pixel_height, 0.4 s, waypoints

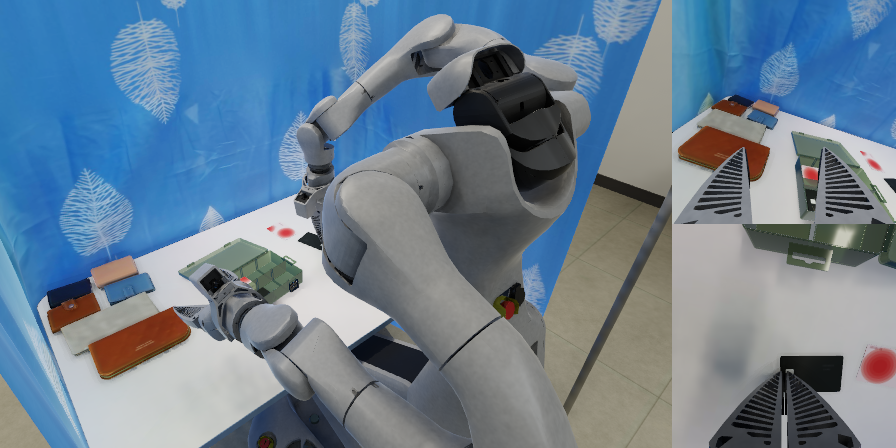R -28 736 997, 5 99 10, -84 -1 54, 2. L -265 597 638, -59 40 70, 65 -29 70, 94. Camera 756, 0 56 83, 100 0 0

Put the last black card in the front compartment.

R316228049499500500559 L200292159500500500501
